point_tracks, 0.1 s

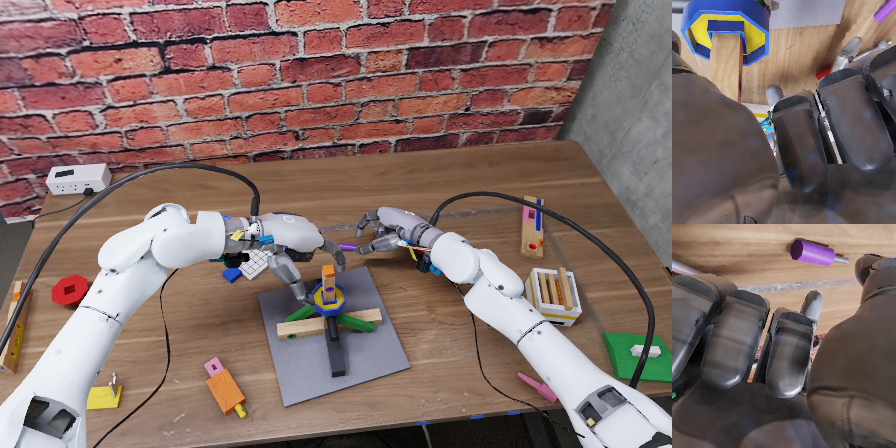R 53 42 1032, -61 52 60, -11 70 -71, 32, tips -58 -145 231, -56 -185 231, -26 -147 132, -5 -150 127, 11 -158 120. L -29 108 844, 20 75 64, 59 -61 53, 73, tips -84 127 218, -83 213 217, -34 149 119, -14 153 120, 4 157 115. Camera 873, 0 -65 -76
0: (396.9, 214.4, 0.960)
1: (360.7, 234.8, 1.050)
2: (359.0, 251.8, 1.014)
3: (-0.058, -0.145, 0.231)
4: (-0.056, -0.185, 0.231)
5: (-0.026, -0.147, 0.132)
6: (-0.005, -0.150, 0.127)
7: (0.011, -0.158, 0.120)
10: (303.9, 235.3, 0.767)
11: (335.0, 266.7, 0.868)
12: (303.8, 301.5, 0.819)
13: (-0.084, 0.127, 0.218)
14: (-0.083, 0.213, 0.217)
15: (-0.034, 0.149, 0.119)
16: (-0.014, 0.153, 0.120)
17: (0.004, 0.157, 0.115)

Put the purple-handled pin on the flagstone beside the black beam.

0: (392.9, 214.5, 0.963)
1: (358.3, 234.6, 1.056)
2: (356.5, 252.1, 1.019)
10: (303.9, 235.2, 0.767)
11: (335.4, 266.1, 0.869)
12: (303.3, 302.0, 0.818)
15: (-0.034, 0.149, 0.120)
